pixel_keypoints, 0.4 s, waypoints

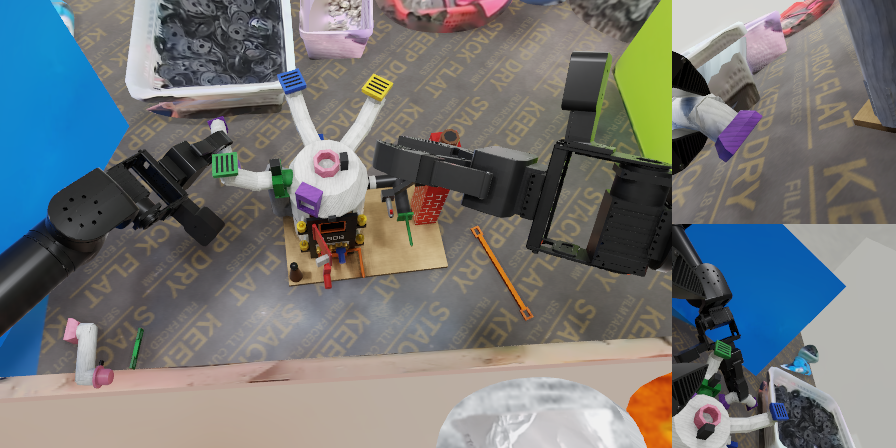R 60 -78 543, -83 -30 47, 53 -20 82, 53. L -214 -147 935, 38 -47 80, -63 50 59, 26. Camera 873, 0 -42 -91

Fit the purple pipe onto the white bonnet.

R663402519540359505566370518 L324395334381339313381325321
